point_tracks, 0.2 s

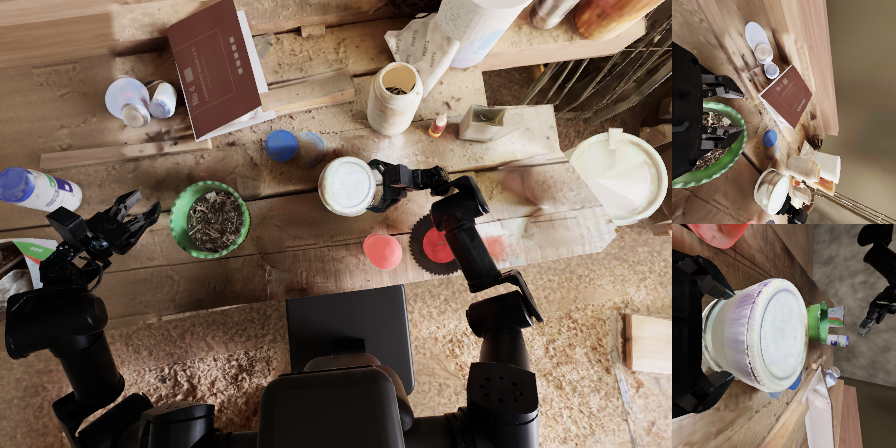R 74 -99 927, -86 8 51, -6 -100 5, 102. L -426 -49 739, 42 -71 57, 88 47 -6, 46. Camera 940, -4 -7 -100
0: (403.2, 182.9, 0.865)
1: (363.6, 210.5, 0.923)
2: (360.9, 167.5, 0.930)
10: (102.7, 241.9, 0.671)
11: (158.9, 209.1, 0.737)
12: (133.9, 195.5, 0.741)

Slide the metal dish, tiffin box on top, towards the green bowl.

0: (398.5, 184.9, 0.870)
1: (359.5, 212.3, 0.927)
2: (356.7, 170.1, 0.935)
10: (102.7, 241.9, 0.671)
11: (158.8, 209.0, 0.737)
12: (133.9, 195.5, 0.741)
